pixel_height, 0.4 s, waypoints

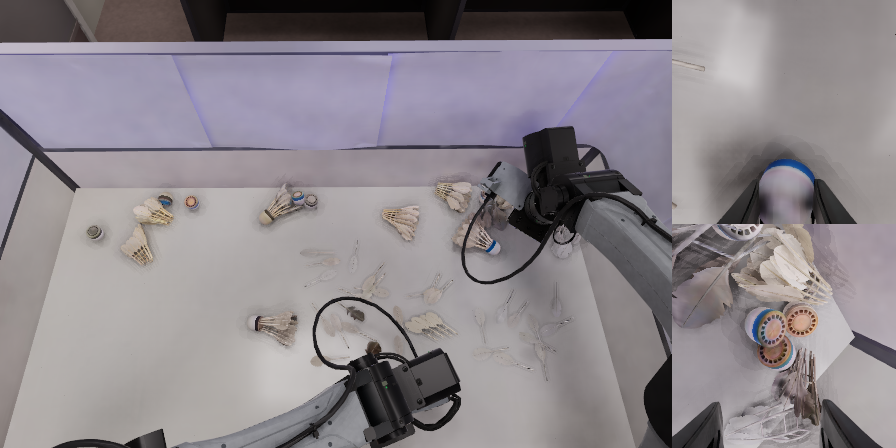R 359 681 348, 30 88 37, 54 -48 70, 48. L 75 745 27, 12 99 -1, 35 -5 -93, 25. Camera 763, 0 90 43, 100 0 0

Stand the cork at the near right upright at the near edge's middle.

R537212079499500500501 L376411007498500504494
